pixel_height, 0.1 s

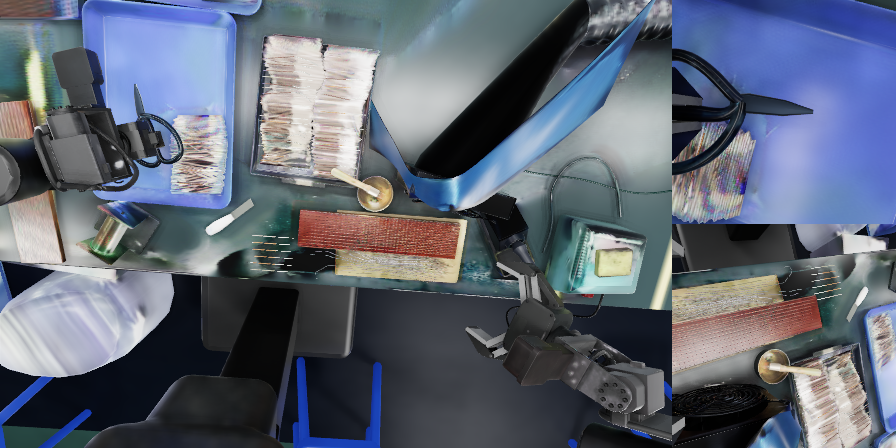R 223 564 -254, -51 84 18, 33 0 94, 104. L -317 714 -35, 0 100 0, 98 0 20, 12. Camera 797, 1 97 -25, 100 -1 0

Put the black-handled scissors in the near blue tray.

R480293233500500500501 L143124081501500501488
